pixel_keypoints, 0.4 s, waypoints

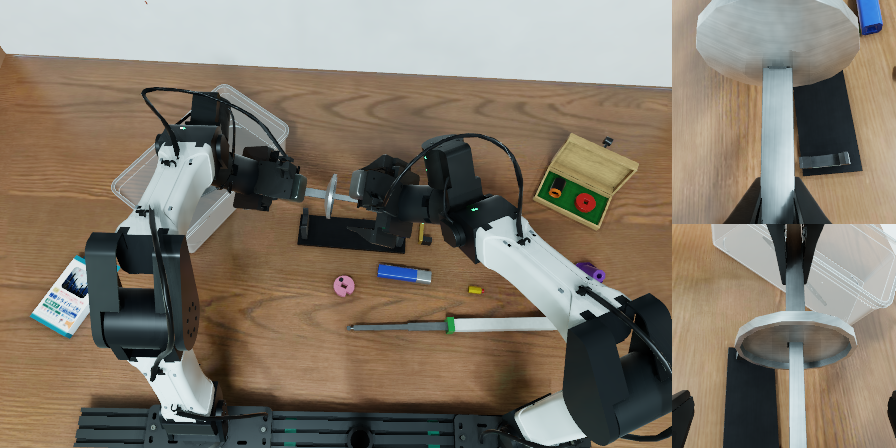R 38 -39 837, -77 -8 63, 16 -98 8, 92. L -78 -59 876, 67 17 72, -17 98 -8, 14. Camera 933, 2 -41 -91

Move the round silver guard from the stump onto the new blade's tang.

R579466498508510495521407494 L398423500454457500456440499
